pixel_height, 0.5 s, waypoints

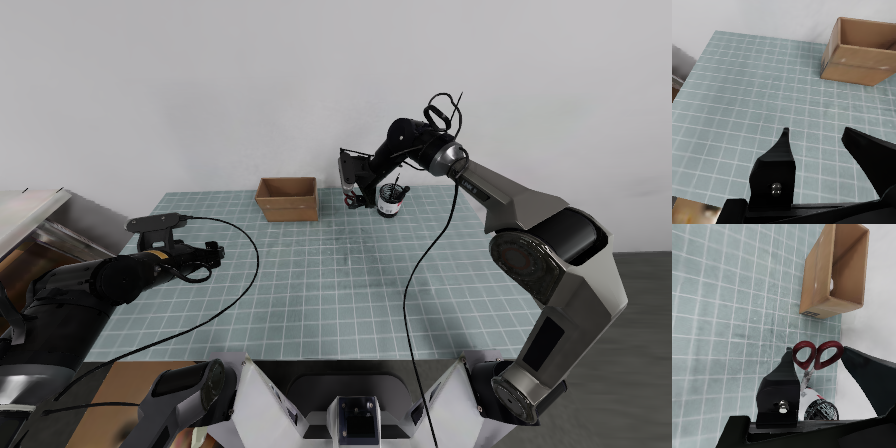R 35 381 396, -44 87 21, -14 -30 94, 64. L -312 388 214, -13 79 60, 98 2 19, 69. Camera 564, -1 79 61, 100 2 0

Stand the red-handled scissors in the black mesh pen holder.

R360164257494530541460 L203254176500500500501
